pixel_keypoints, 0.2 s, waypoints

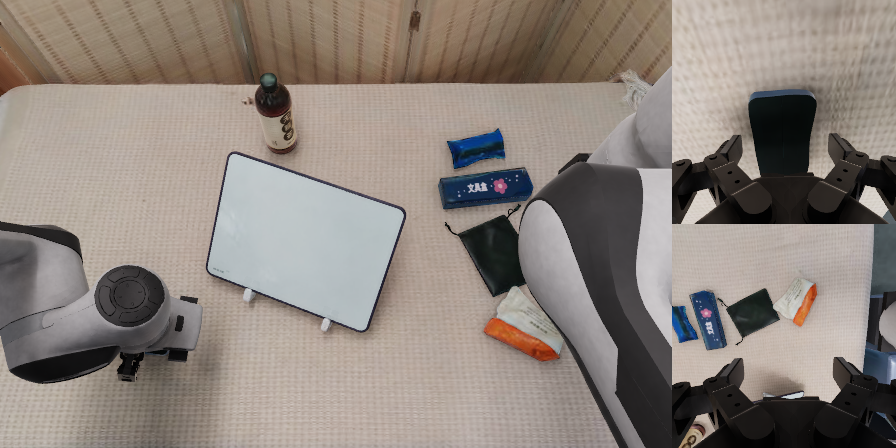R 256 27 562, 4 36 93, -4 93 -36, 85. L -329 188 831, -32 34 88, -8 92 -38, 85. Camera 852, -2 -38 -92

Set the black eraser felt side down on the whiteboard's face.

L301649502296714502310620501
